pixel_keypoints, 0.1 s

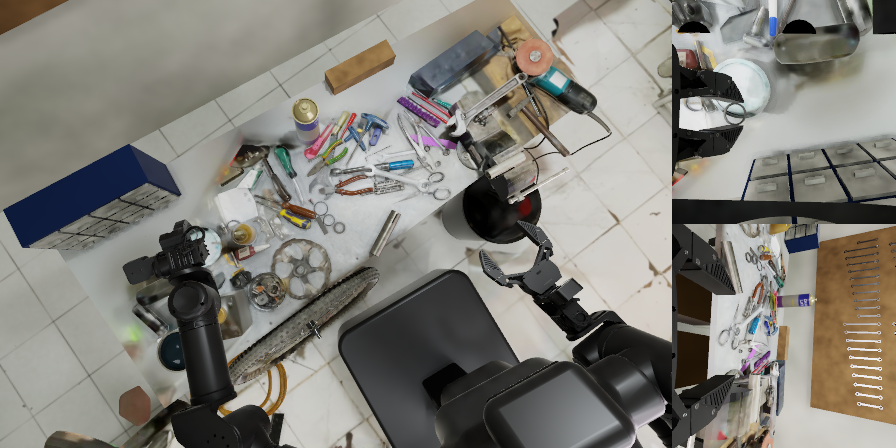R 386 19 960, -58 -73 35, 79 -61 3, 108. L -383 32 1027, -19 -15 97, -30 -93 -21, 35. Camera 1110, 0 -9 -100

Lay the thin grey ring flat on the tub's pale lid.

L349532514354506514361530512
